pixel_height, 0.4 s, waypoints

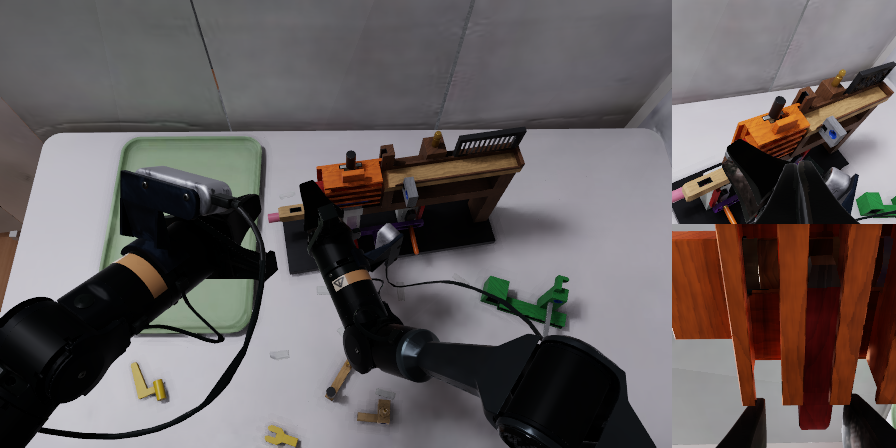R -34 664 343, -38 2 93, 1 100 -2, 33. L -88 483 238, 53 43 74, 85 -35 -41, 0. Camera 864, 0 91 41, 100 0 0

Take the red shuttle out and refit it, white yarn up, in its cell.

R310196198499500499499 L247204388501500499500
